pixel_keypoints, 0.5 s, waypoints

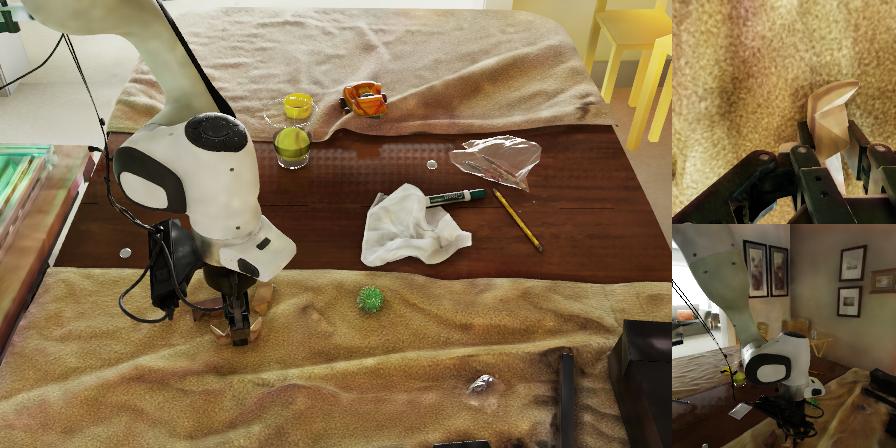R -139 153 1056, -1 75 66, -22 -64 73, 26. Camera 834, 0 -75 -66

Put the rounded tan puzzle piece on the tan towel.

R393573499401669508401653490
